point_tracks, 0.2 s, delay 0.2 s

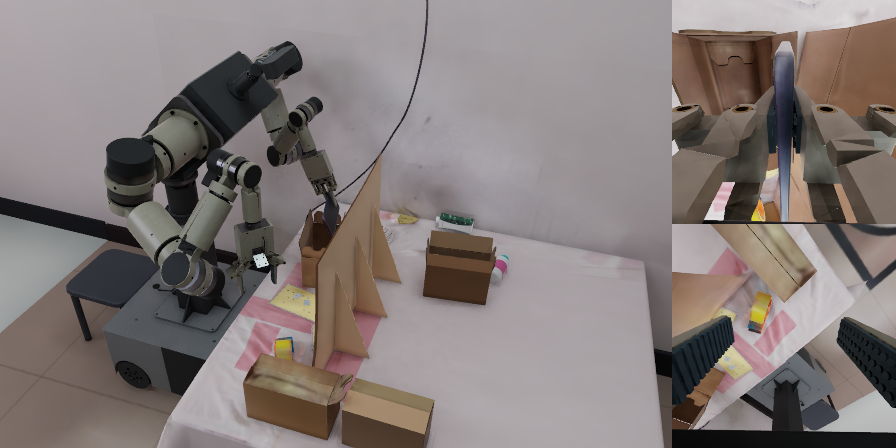R -191 154 1445, -2 83 56, -90 23 -38, 76. L -14 -74 2004, 35 84 42, 92 -22 -33, 8. Camera 1325, 0 -83 -56
0: (254.9, 247.2, 1.378)
1: (276.1, 281.6, 1.463)
2: (239.1, 292.3, 1.427)
10: (319.1, 171.2, 1.954)
11: (335.7, 201.3, 1.999)
12: (328.2, 203.2, 2.008)

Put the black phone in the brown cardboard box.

10: (323.0, 199.1, 1.989)
11: (333.0, 228.3, 2.049)
12: (327.5, 228.7, 2.054)
